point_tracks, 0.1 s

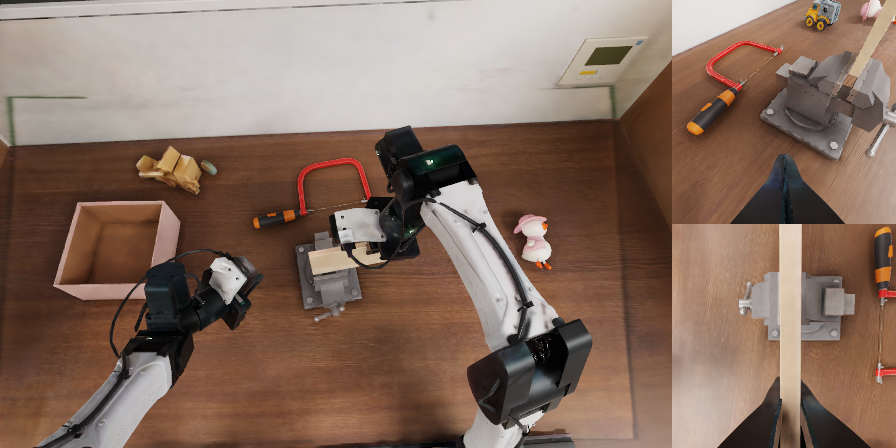R 62 42 717, -33 45 83, -19 -89 41, 9. L -149 105 784, 63 -33 70, 69 65 -31, 0. Camera 868, -1 -44 -90
0: (404.0, 216.0, 0.617)
1: (373.5, 255.8, 0.711)
2: (369.8, 240.4, 0.722)
10: (203.2, 309.8, 0.701)
11: (260.9, 283.1, 0.781)
12: (254.3, 275.8, 0.787)

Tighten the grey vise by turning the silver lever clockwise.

0: (402.9, 215.8, 0.623)
1: (372.6, 253.7, 0.718)
2: (370.0, 243.2, 0.726)
10: (203.3, 309.8, 0.701)
11: (260.9, 283.2, 0.781)
12: (254.3, 275.8, 0.788)
